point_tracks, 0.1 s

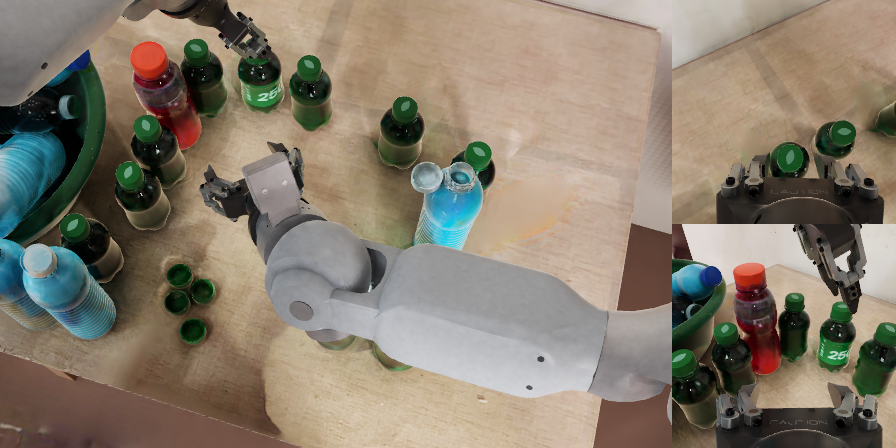R -115 -80 977, -33 -44 84, 91 -38 16, 75. L -101 -226 1003, 31 10 95, 67 68 -29, 50. Camera 977, 0 -39 -92
0: (266.0, 198.0, 0.877)
1: (203.5, 171.7, 0.970)
2: (276.9, 143.1, 0.985)
10: (209.9, 6.8, 0.889)
11: (272.6, 58.9, 0.992)
12: (235.9, 24.1, 1.013)

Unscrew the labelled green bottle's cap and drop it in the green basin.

0: (265.8, 197.8, 0.877)
1: (203.6, 171.4, 0.970)
2: (276.4, 143.1, 0.985)
10: (210.6, 9.4, 0.896)
11: (272.1, 60.6, 1.000)
12: (235.8, 26.1, 1.020)
